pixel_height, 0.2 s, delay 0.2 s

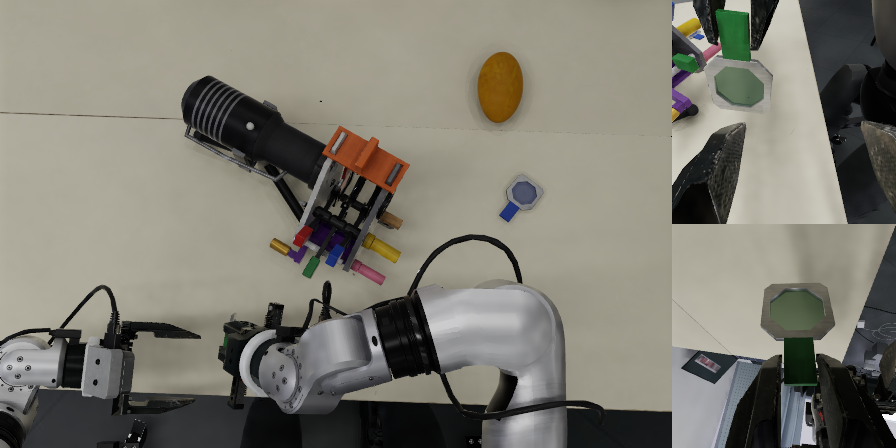R -119 670 41, -55 79 26, -16 21 -97, 17. L -172 712 10, 94 34 -2, -7 11 -99, 65. Camera 840, 0 97 25, 100 0 0

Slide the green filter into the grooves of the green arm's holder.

R248288206518515506483 L187368129500499499501
